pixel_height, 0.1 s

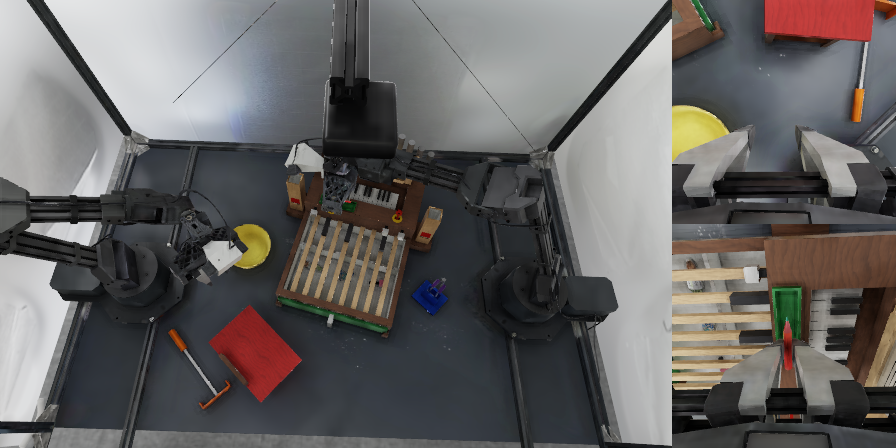R 31 856 479, 0 100 0, 28 0 96, 6. L -254 885 294, 12 93 -35, -68 -18 -71, 40. Camera 998, 2 90 43, 100 -2 0

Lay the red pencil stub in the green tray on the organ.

R342198142500500500494 L200300101521510512497
